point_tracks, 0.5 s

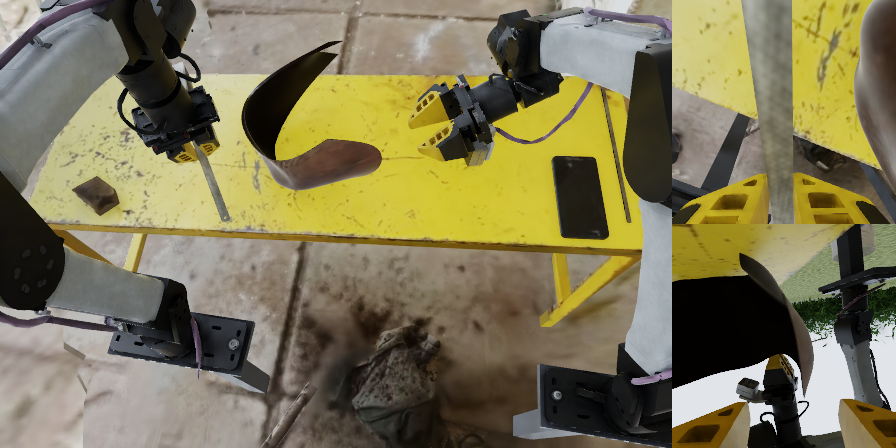R 125 -131 694, -88 38 28, 19 83 -53, 45. L -195 -105 675, 11 40 91, 92 -39 6, 12. Camera 704, -9 -44 -89
0: (500.9, 96.8, 0.660)
1: (414.8, 118.8, 0.711)
2: (427.4, 151.0, 0.677)
10: (162.0, 96.1, 0.566)
11: (209.6, 146.5, 0.676)
12: (188.6, 154.9, 0.674)

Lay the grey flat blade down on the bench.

0: (533.1, 56.2, 0.601)
1: (436.6, 76.3, 0.657)
2: (448.0, 113.1, 0.628)
10: (154.8, 98.3, 0.645)
11: (194.4, 145.1, 0.754)
12: (182.8, 150.3, 0.752)
